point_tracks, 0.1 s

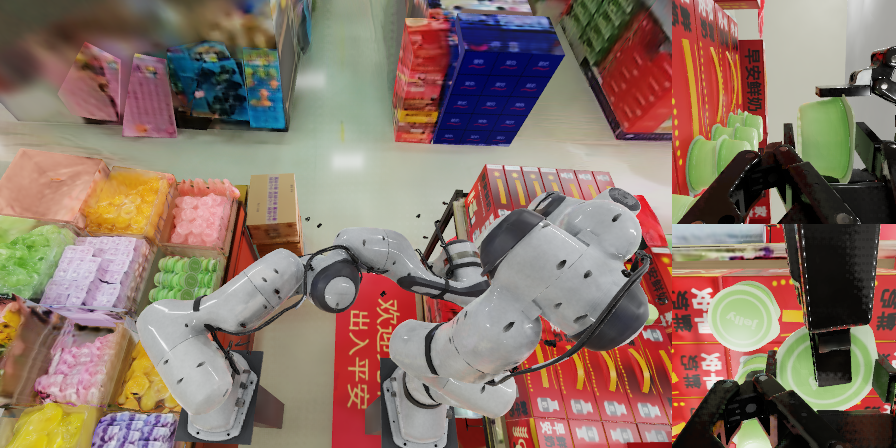R 612 123 1084, -2 52 86, 5 -86 52, 68. L 601 122 1086, 99 -8 6, 2 -50 -86, 50. Camera 1321, 1 -51 -86
0: (567.8, 247.3, 0.982)
1: (548.8, 280.3, 1.062)
2: (541.4, 252.6, 1.107)
10: (501.5, 269.4, 1.079)
11: (547.2, 260.7, 1.056)
12: (535.3, 270.5, 1.117)

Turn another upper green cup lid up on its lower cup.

0: (580.7, 248.0, 0.980)
1: (559.7, 277.9, 1.065)
2: (553.5, 256.0, 1.101)
10: (495.6, 268.3, 1.081)
11: (541.7, 259.1, 1.055)
12: (528.9, 270.2, 1.123)
